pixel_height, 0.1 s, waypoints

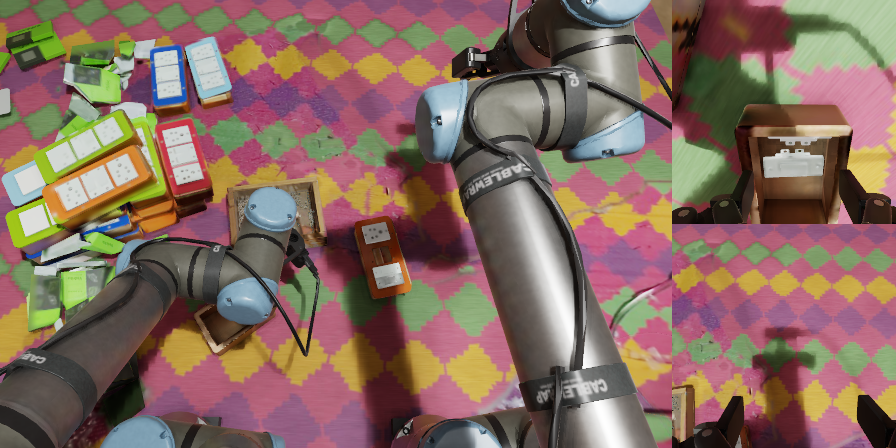R 256 564 520, 1 88 47, 100 -1 1, 88. L -160 910 256, -24 95 -18, 60 -1 -80, 69. Camera 974, 2 91 42, 100 -2 0

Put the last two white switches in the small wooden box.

R492077409 L279288113510466496501
